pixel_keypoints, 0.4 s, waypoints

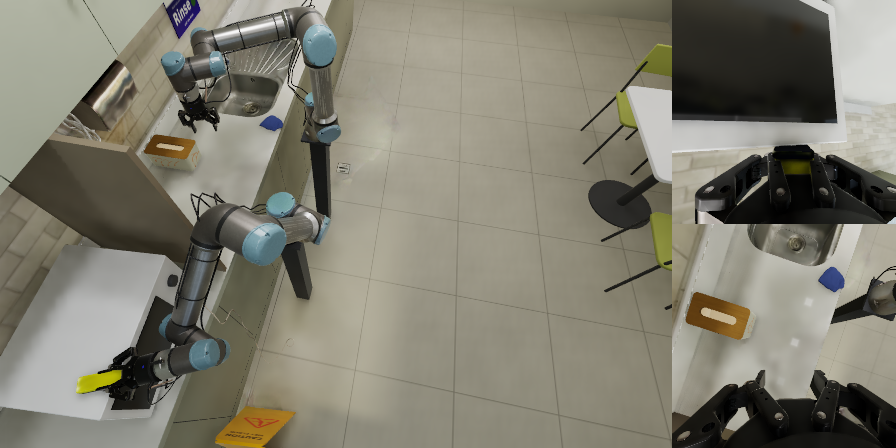R -534 -385 1339, 1 48 88, 99 -11 5, 79. L -639 430 896, -96 27 5, 21 86 -47, 37. Camera 1293, 0 -49 -87

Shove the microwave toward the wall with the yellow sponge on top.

R360326500 L309715491267739499268727480
